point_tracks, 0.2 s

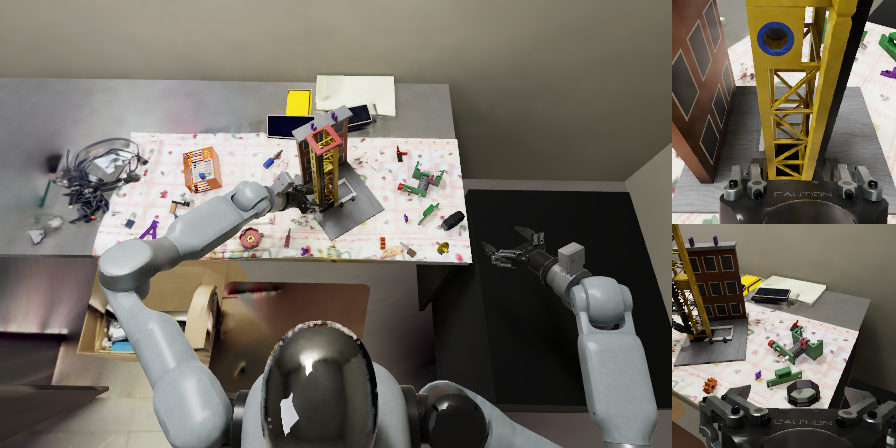R 409 26 1063, -35 -43 83, 91 -37 20, 101. L -48 -78 1331, 60 -5 80, 54 76 -36, 56. Camera 1221, 0 -43 -90
0: (533.3, 257.9, 0.963)
1: (477.8, 243.6, 1.051)
2: (517.6, 225.5, 1.075)
10: (295.4, 199.5, 1.235)
11: (327.4, 208.4, 1.317)
12: (314.6, 190.6, 1.344)

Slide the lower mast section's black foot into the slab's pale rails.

10: (300.5, 196.5, 1.239)
11: (328.5, 200.6, 1.329)
12: (322.7, 192.6, 1.341)
